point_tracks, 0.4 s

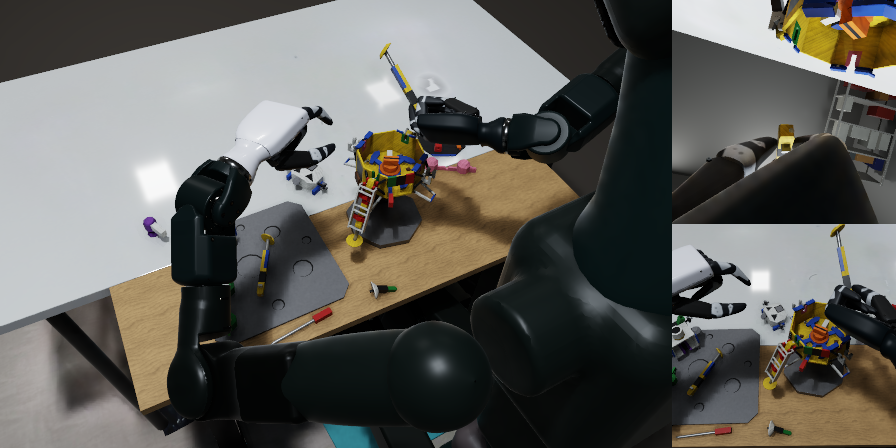R 136 -206 943, -47 -50 73, -81 56 -14, 11, tips -32 66 212, -23 95 206, -28 67 143, -46 80 131, -69 89 130. L -8 -142 862, 77 -11 62, -9 -99 -6, 28, tips 7 68 218, 1 117 214, 16 73 153, 34 84 140, 58 94 142. Camera 901, 0 -63 -78
0: (459.2, 130.0, 0.856)
1: (422.2, 99.1, 0.945)
2: (408.0, 108.7, 0.941)
3: (-0.032, 0.066, 0.212)
4: (-0.023, 0.095, 0.206)
5: (-0.028, 0.067, 0.143)
6: (-0.046, 0.080, 0.131)
7: (-0.069, 0.089, 0.130)
10: (265.6, 134.2, 0.787)
11: (329.5, 118.3, 0.860)
12: (332.4, 149.0, 0.863)
13: (0.007, 0.068, 0.218)
14: (0.001, 0.117, 0.214)
15: (0.016, 0.073, 0.153)
16: (0.034, 0.084, 0.140)
17: (0.058, 0.094, 0.142)

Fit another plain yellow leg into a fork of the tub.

0: (419.7, 121.7, 0.852)
1: (383.9, 86.6, 0.933)
2: (374.3, 93.0, 0.931)
3: (-0.032, 0.066, 0.213)
10: (272.2, 105.9, 0.766)
11: (333.5, 101.5, 0.850)
12: (330.5, 131.6, 0.856)
